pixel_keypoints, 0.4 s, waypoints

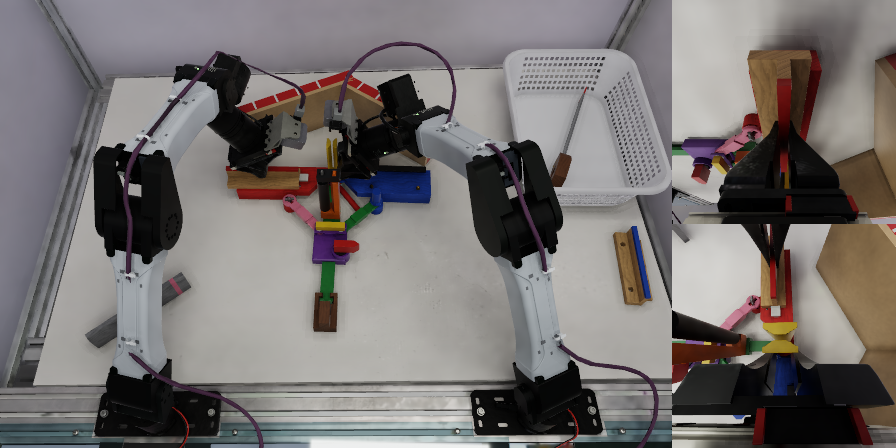R 3 -107 1072, -84 22 49, 5 -87 49, 22. L -140 -104 1063, 51 43 74, 3 -87 49, 8. Camera 929, -3 -50 -87

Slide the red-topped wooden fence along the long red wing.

R556392500501424505502412495 L398370495441413492439426496
